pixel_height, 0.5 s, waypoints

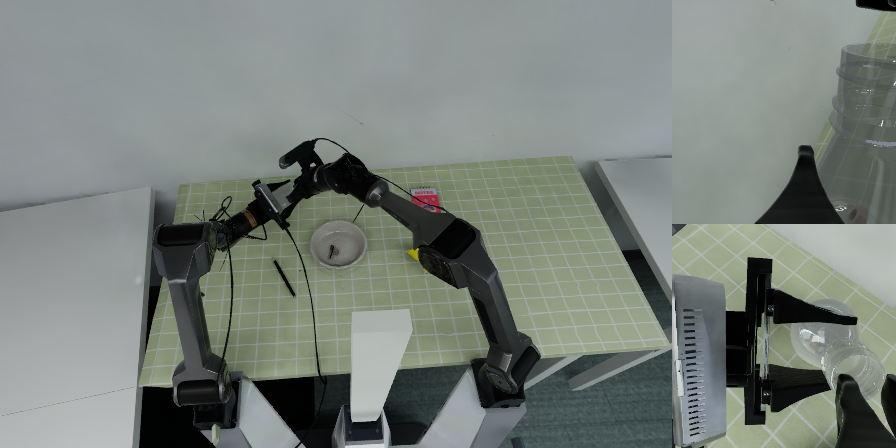R -107 756 637, -47 74 48, 72 0 70, 18. L -141 826 672, 70 11 70, 53 58 -62, 49. Camera 930, -2 82 56, 100 3 0

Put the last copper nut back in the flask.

R311193174496492487505 L292192105500500500495
